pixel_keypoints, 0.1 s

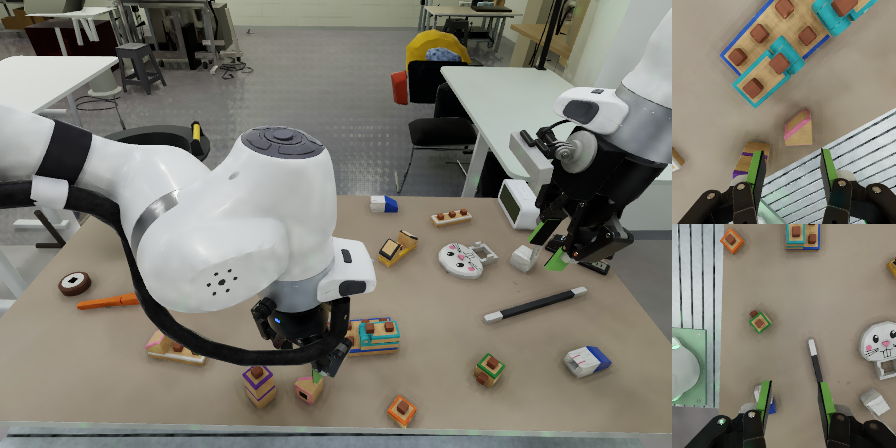R 288 36 506, -18 73 65, -7 -67 73, 41. L -47 198 526, -1 77 63, 86 33 -39, 49. Camera 562, 1 -78 -62

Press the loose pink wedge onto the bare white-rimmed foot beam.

R767432501719563504700518497 L465635509490733504448695508
